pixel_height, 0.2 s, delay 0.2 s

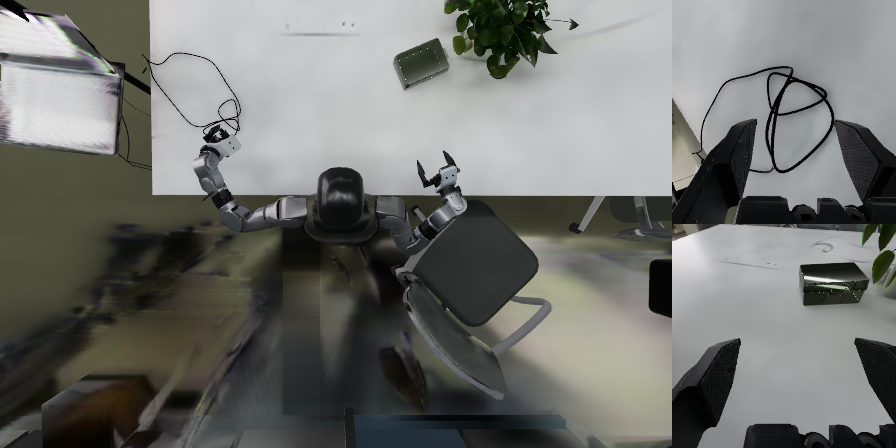R 302 1167 168, -35 29 89, 94 3 35, 82. L -362 1217 256, 13 71 69, 41 60 -69, 57. Camera 1333, 0 100 -3, 100 0 0

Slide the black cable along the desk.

L220128102504516528492
